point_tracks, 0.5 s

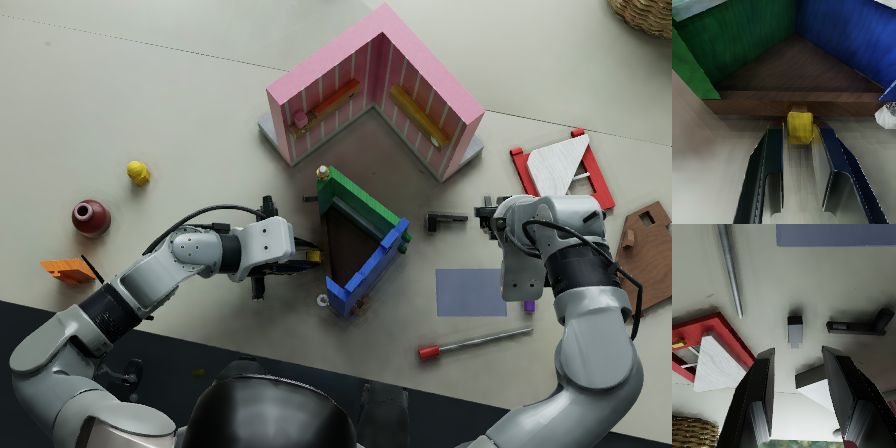R 210 -4 913, -2 -1 100, -100 3 -2, 31. L -30 43 932, 86 4 51, 10 96 -26, 16. Camera 936, 0 -25 -97
0: (528.2, 220.9, 0.793)
1: (520.9, 220.1, 0.913)
2: (481.3, 221.1, 0.912)
10: (226.2, 255.0, 0.871)
11: (314.1, 270.4, 0.928)
12: (311.4, 243.6, 0.937)

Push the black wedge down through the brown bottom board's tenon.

0: (521.6, 220.0, 0.818)
1: (515.7, 219.2, 0.939)
2: (477.3, 220.6, 0.938)
10: (226.3, 254.9, 0.871)
11: (313.6, 264.2, 0.930)
12: (312.1, 249.3, 0.935)
